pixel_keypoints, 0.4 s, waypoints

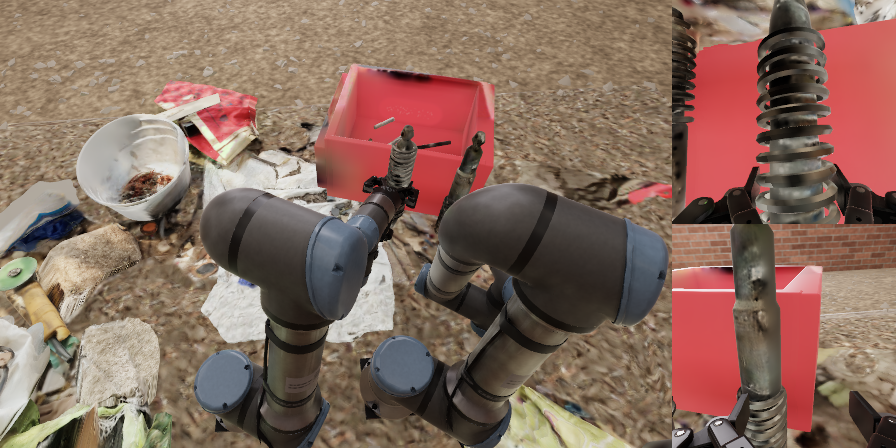R 376 -41 966, 3 -59 81, 100 3 -1, 88. L 171 -115 998, 41 -47 78, -90 -34 27, 64. Camera 982, -2 -56 -83

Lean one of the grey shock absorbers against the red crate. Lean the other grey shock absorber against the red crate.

R657519500624476500662478500 L548464510555434504570441514
